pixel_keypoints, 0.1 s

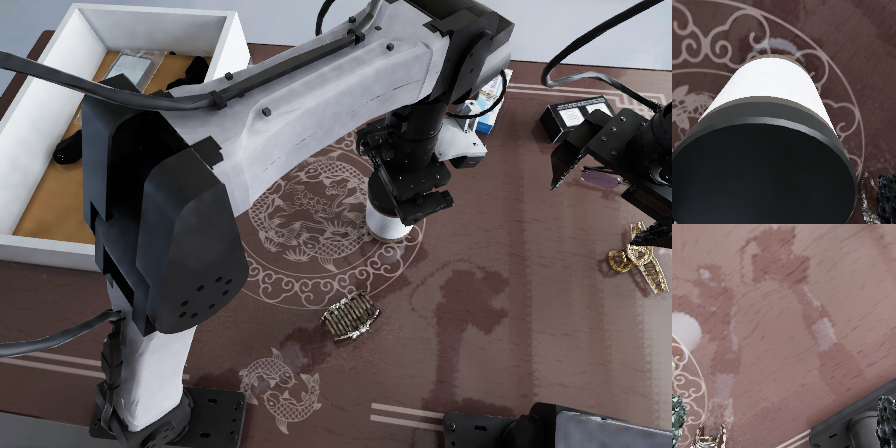R 282 -18 401, 4 42 91, 68 66 -34, 93. L 82 -45 510, 2 43 90, 36 84 -41, 94. Camera 571, -4 -41 -91

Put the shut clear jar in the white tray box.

R850369500713425502813530498 L572364503578496509543400501
